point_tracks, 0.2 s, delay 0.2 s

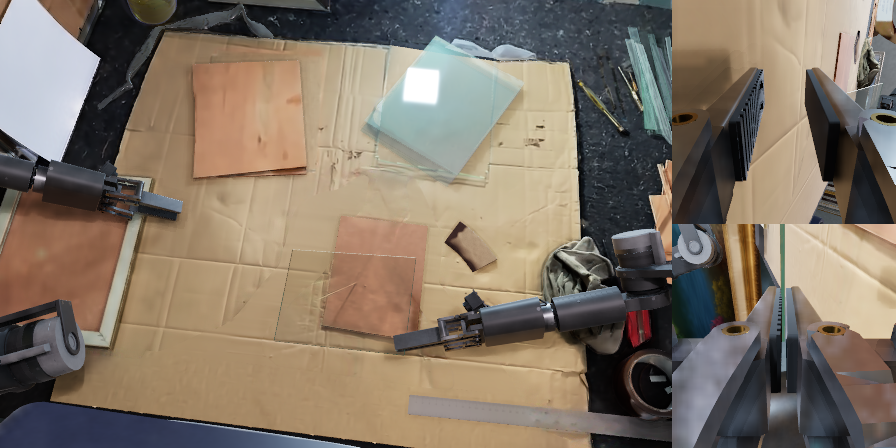R 100 171 913, -96 21 17, 24 41 88, 2. L -274 -24 1047, 89 22 39, 45 -38 -81, 23. Camera 975, 0 -44 -90
0: (488.8, 327.3, 0.893)
1: (404.2, 340.5, 0.904)
2: (406.4, 344.3, 0.923)
10: (94.7, 192.2, 1.000)
11: (173.4, 204.3, 1.029)
12: (167.4, 214.5, 1.064)

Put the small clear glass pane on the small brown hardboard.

0: (501.7, 317.8, 0.900)
1: (417.9, 332.1, 0.912)
2: (419.8, 335.5, 0.930)
10: (94.6, 192.1, 1.000)
11: (173.4, 204.2, 1.029)
12: (167.2, 214.7, 1.065)
